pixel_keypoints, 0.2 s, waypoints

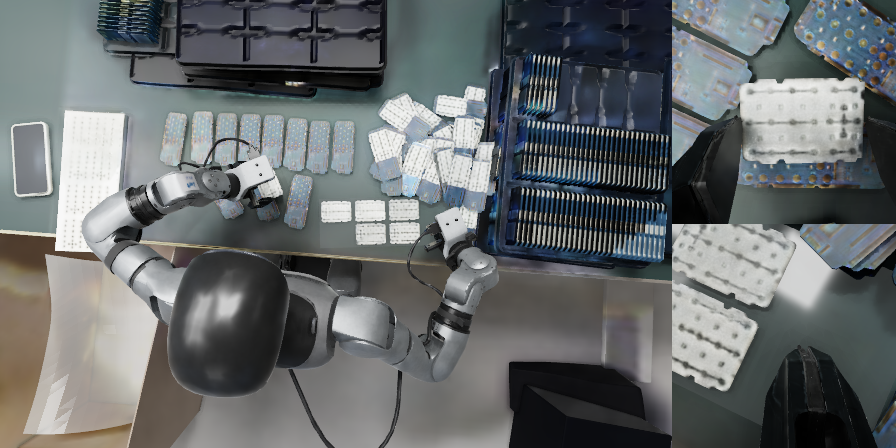R 227 6 798, -25 -47 85, 91 -42 3, 0. L -158 -89 770, 47 -13 87, 37 93 -6, 68. Camera 810, 0 -5 -100

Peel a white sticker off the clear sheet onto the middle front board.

R627546500593507499601501500 L381446507429466507416418505
